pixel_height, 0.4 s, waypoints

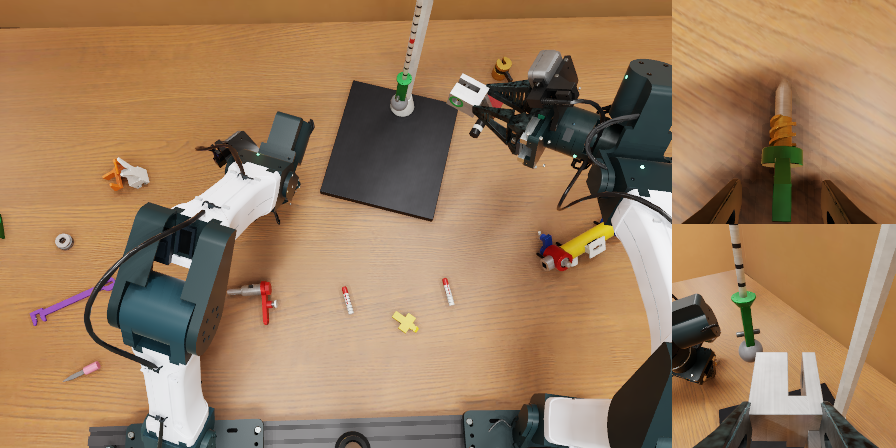R 196 642 383, -82 24 52, 53 -1 84, 35. L -134 912 371, -28 90 33, 77 0 64, 40. Camera 928, 0 95 32, 100 0 0

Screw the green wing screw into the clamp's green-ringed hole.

R488101287500500500465 L257190015500500500460
